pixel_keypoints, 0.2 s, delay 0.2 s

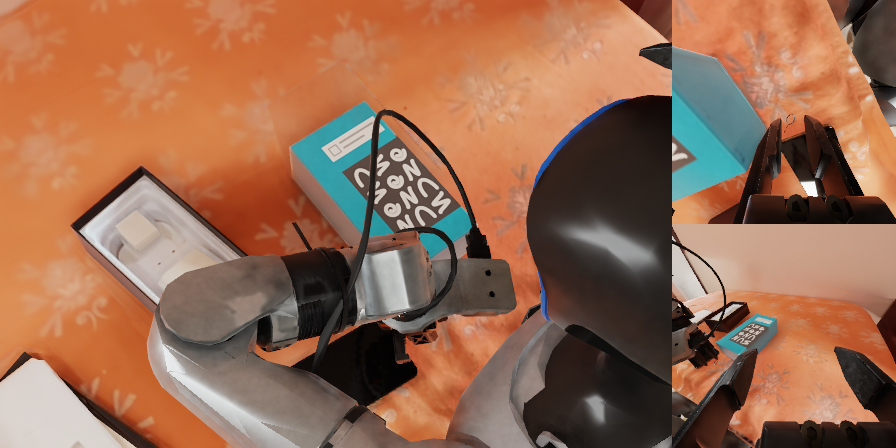R 276 -123 748, -88 -26 40, 43 -79 44, 82. L 83 97 803, 22 36 91, 10 92 -38, 21. Camera 786, 0 -45 -89

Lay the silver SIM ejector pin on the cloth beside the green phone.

R900338500 L577577513577681505584616510
